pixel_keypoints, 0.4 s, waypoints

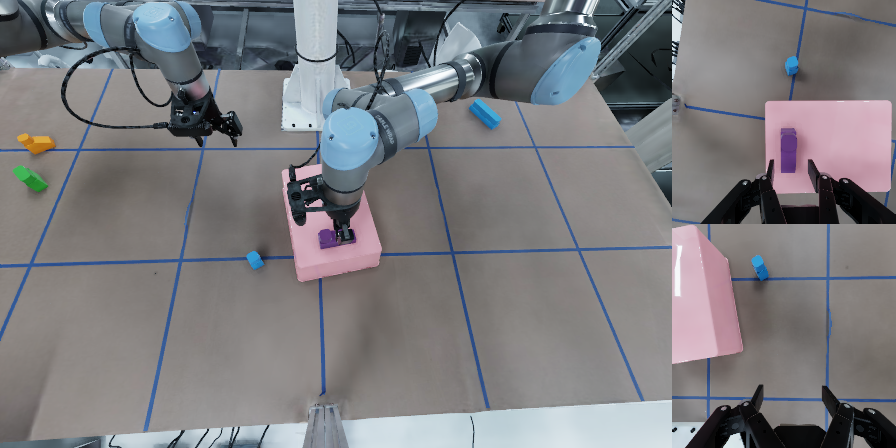R -318 -216 764, -4 42 91, -100 2 -6, 87. L 4 7 658, -4 42 91, -22 -89 40, 54. Camera 789, 5 -42 -91

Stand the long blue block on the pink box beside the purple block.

R367330500405381500362382500 L561423611538445588557480601
